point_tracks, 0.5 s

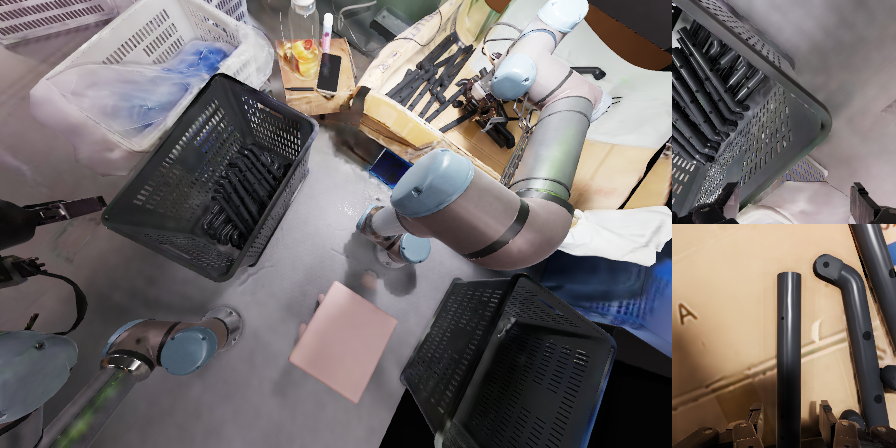R 464 -390 708, 4 11 99, -52 -85 11, 48. L -529 -39 413, -22 -30 93, -97 20 -16, 87. Camera 868, 11 -19 -98
0: (494.0, 85.7, 0.589)
1: (474.4, 120.3, 0.705)
2: (463.0, 105.0, 0.712)
10: (-1.1, 222.7, 0.302)
11: (45.6, 210.0, 0.405)
12: (107.1, 200.4, 0.422)

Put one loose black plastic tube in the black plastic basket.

0: (486.7, 94.6, 0.621)
1: (465.7, 121.9, 0.739)
2: (461.2, 115.8, 0.742)
10: (-1.1, 222.7, 0.302)
11: (45.4, 210.0, 0.405)
12: (107.3, 200.4, 0.422)
